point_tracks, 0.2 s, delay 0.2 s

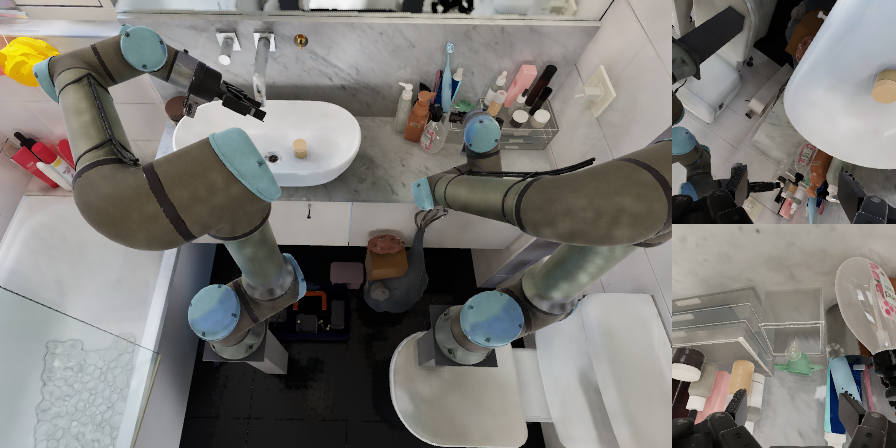R 408 -320 1076, 26 -40 88, -96 -22 18, 76. L -191 -286 916, 80 30 52, -30 -55 78, 74. Camera 988, 0 -45 -89
0: (476.6, 122.5, 0.970)
1: (490.0, 119.1, 1.067)
2: (456.9, 113.6, 1.085)
10: (214.2, 87.5, 0.853)
11: (257.9, 105.4, 0.953)
12: (263.1, 117.0, 0.879)

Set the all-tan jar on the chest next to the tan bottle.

0: (437.9, 119.6, 0.956)
1: (444.1, 115.6, 1.067)
2: (411.6, 119.2, 1.072)
10: (214.2, 87.4, 0.853)
11: (258.0, 105.4, 0.952)
12: (263.2, 116.9, 0.879)
